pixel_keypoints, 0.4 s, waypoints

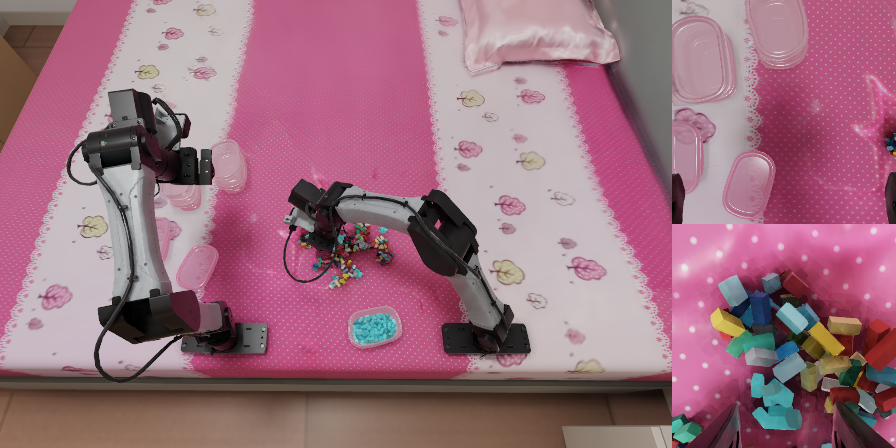R -36 43 1030, -14 37 92, 33 -86 40, 46. L -305 -107 788, 3 -1 100, 100 0 -3, 98. Camera 966, -1 -46 -89

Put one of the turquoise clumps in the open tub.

R493504512482549505492514511
